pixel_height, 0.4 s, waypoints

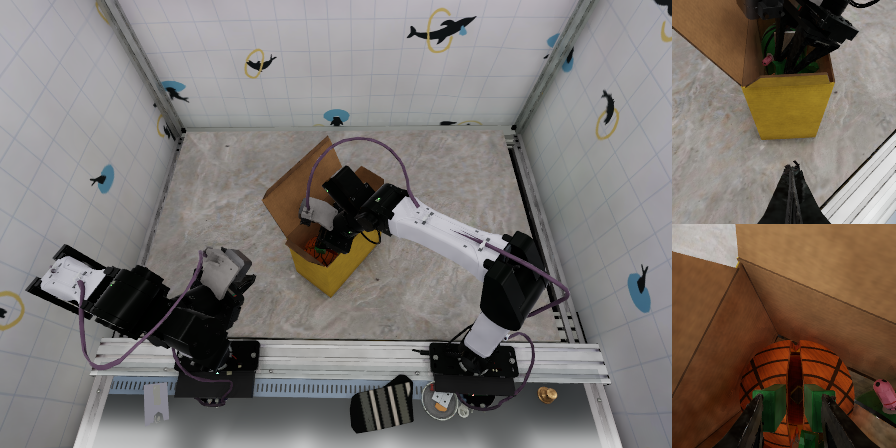R -57 762 401, -56 82 11, 25 4 97, 31. L -183 645 254, 54 58 61, 75 -1 -66, 0. Camera 946, -3 87 50, 100 3 0

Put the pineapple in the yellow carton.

R328231223505500507501 L249280301500501500500
